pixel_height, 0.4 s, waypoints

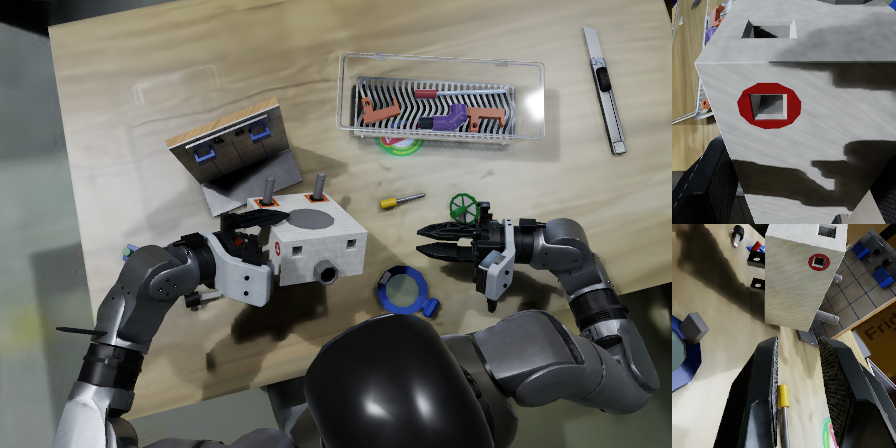R 116 841 120, -99 13 7, -4 -70 72, 20. L -68 818 116, 75 58 32, -9 57 -82, 60. Camera 931, 0 99 17, 100 0 0

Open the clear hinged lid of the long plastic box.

R426242090500500500501 L285238116470493473459
